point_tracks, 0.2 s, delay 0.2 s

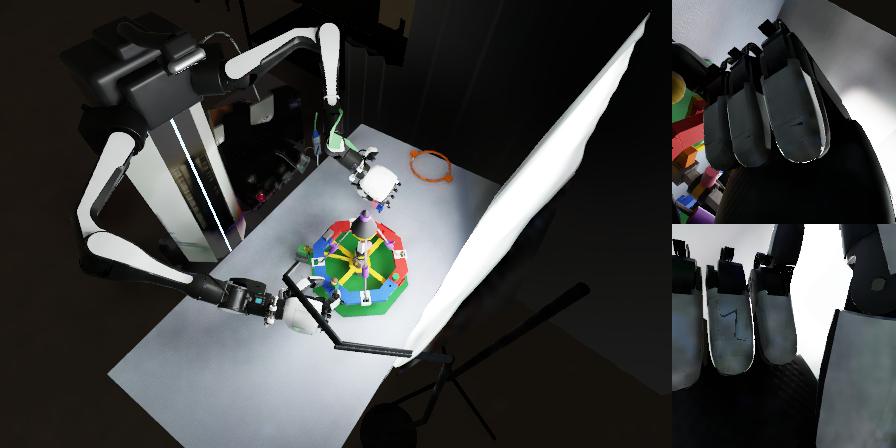R -21 167 942, 63 -67 41, -78 -54 31, 33, tips 39 97 68, 40 40 73, 23 74 8, 39 72 -5, 53 72 -17. L 130 -75 1155, -7 70 71, 86 41 -32, 14, tips 31 -93 69, 31 -52 72, 20 -74 9, 32 -73 -5, 47 -73 -20. Camera 1024, 0 -54 -84
0: (297.4, 323.3, 0.893)
1: (335.9, 293.8, 0.934)
2: (320.3, 281.7, 0.950)
3: (0.039, 0.097, 0.068)
4: (0.040, 0.040, 0.073)
5: (0.023, 0.074, 0.008)
6: (0.039, 0.072, -0.005)
7: (0.053, 0.072, -0.017)
10: (382.4, 170.4, 1.069)
11: (381.1, 202.5, 1.149)
12: (371.8, 198.5, 1.160)
13: (0.031, -0.093, 0.069)
14: (0.031, -0.052, 0.072)
15: (0.020, -0.074, 0.009)
16: (0.032, -0.073, -0.005)
17: (0.047, -0.073, -0.020)

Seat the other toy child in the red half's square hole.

0: (297.4, 323.4, 0.893)
1: (336.7, 294.6, 0.933)
2: (319.5, 281.2, 0.951)
10: (400.4, 172.8, 1.046)
11: (393.8, 205.0, 1.127)
12: (388.7, 201.7, 1.135)
